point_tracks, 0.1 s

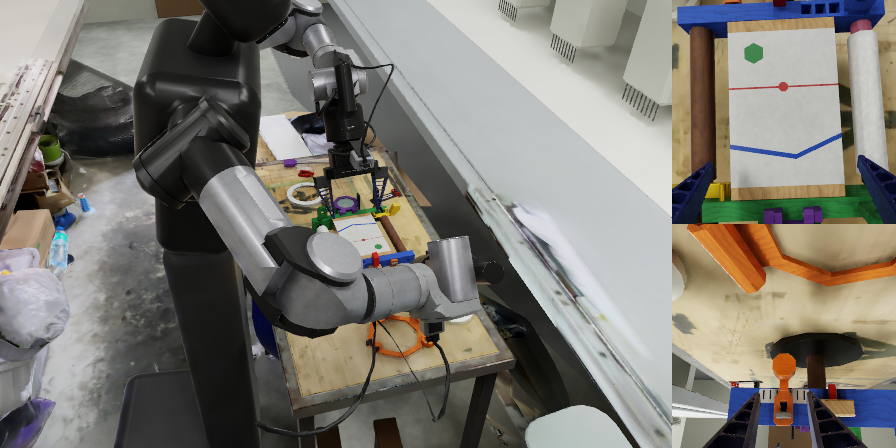R 133 113 1184, -15 16 97, -96 20 -18, 34. L 44 -30 1288, 14 98 15, -96 17 -22, 101. Camera 905, 0 -79 -62
0: (418.5, 274.6, 1.067)
1: (413.8, 276.4, 1.188)
2: (389.0, 282.0, 1.179)
10: (348.3, 156.8, 1.270)
11: (329.5, 215.2, 1.275)
12: (381.3, 206.1, 1.302)

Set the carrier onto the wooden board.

0: (418.6, 273.4, 1.066)
1: (413.6, 275.2, 1.188)
2: (389.1, 281.0, 1.178)
10: (348.3, 156.5, 1.272)
11: (329.3, 214.9, 1.277)
12: (381.4, 205.8, 1.304)
